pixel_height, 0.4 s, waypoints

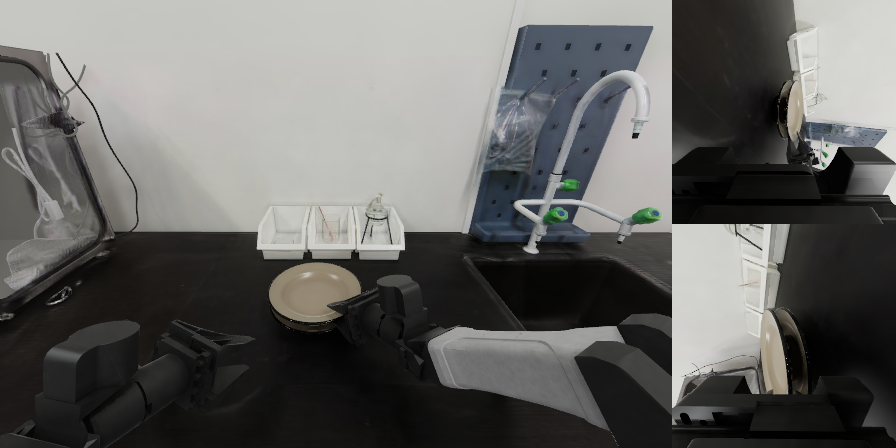R -2 427 438, -46 38 80, 23 92 -31, 30. L -143 379 294, 36 38 85, 21 -92 32, 48. Camera 512, 0 44 90, 100 -1 0

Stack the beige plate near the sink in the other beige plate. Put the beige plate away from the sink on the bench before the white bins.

R342322091499500498501 L245356133500500500499
